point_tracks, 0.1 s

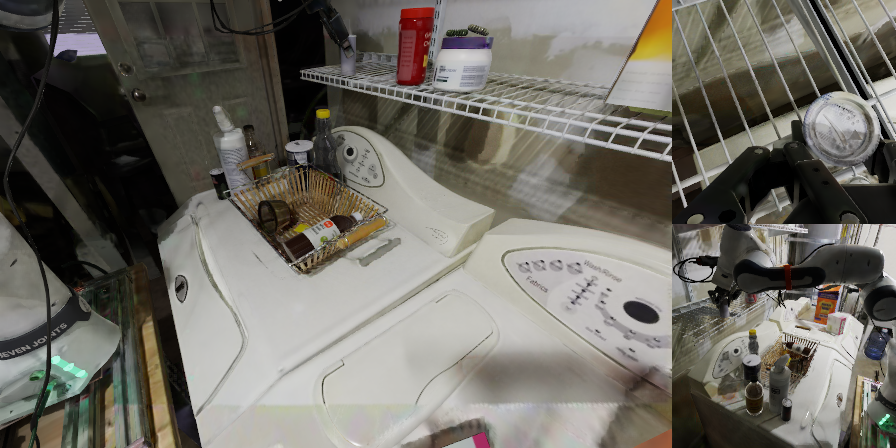R 29 -455 723, 52 60 61, 20 60 -77, 42. Camera 437, -4 -80 -60
0: (321.8, 2.3, 0.651)
1: (344.3, 50.6, 0.747)
2: (349.8, 53.2, 0.699)

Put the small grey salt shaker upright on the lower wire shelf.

0: (322.1, 2.1, 0.651)
1: (346.3, 51.2, 0.732)
2: (348.1, 52.1, 0.715)
